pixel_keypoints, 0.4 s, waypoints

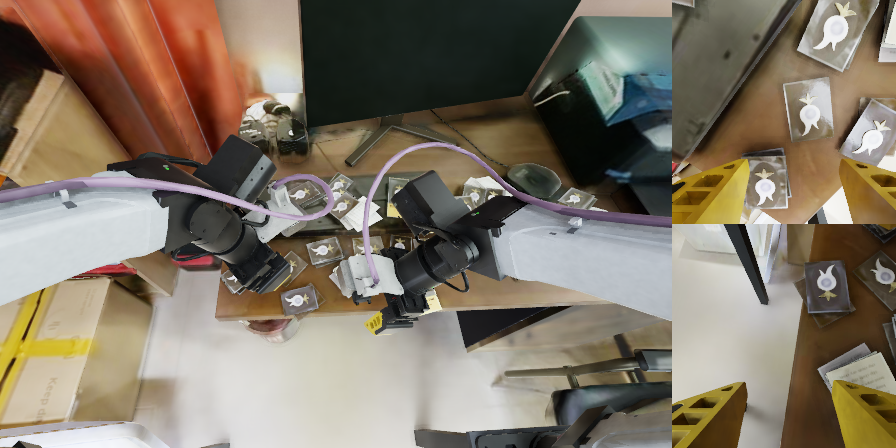R 47 123 509, -61 53 58, -24 -83 51, 58. L -118 59 529, 18 35 92, 68 63 -37, 62. Camera 545, 4 -51 -86

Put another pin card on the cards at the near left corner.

R588564499536651502523585497 L420517491465576499428529492
